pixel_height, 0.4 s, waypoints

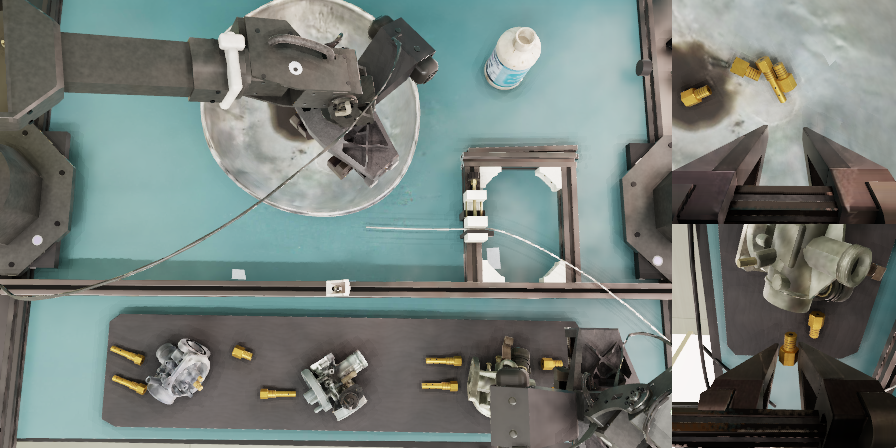R 268 718 -71, 1 100 0, 2 0 100, 13. L 2 731 231, 1 100 0, 68 -1 -73, 26. Camera 793, 0 98 18, 100 0 0

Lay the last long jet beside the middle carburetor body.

R570394072501500499487 L339144062500500500501
